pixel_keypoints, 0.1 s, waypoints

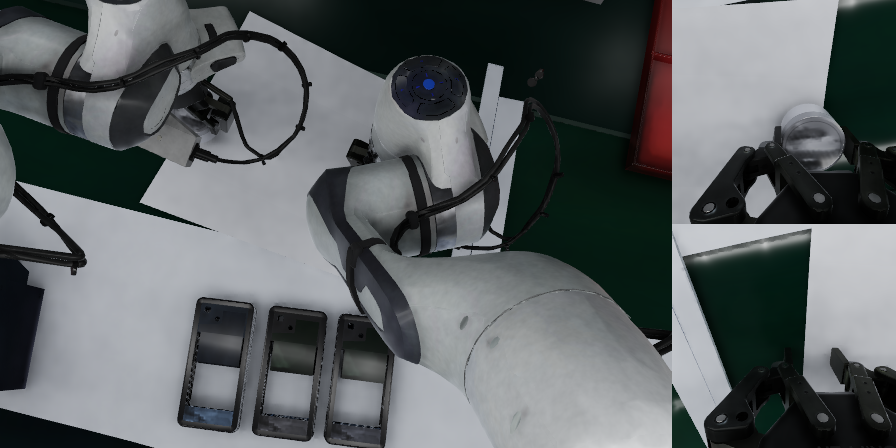R 80 -52 914, 0 21 98, -91 -40 9, 46. L -196 -148 906, -2 22 98, -91 -41 7, 62. Camera 898, 0 -21 -98

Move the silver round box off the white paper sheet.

R565407500577459500537432500 L261297477278342479305360482
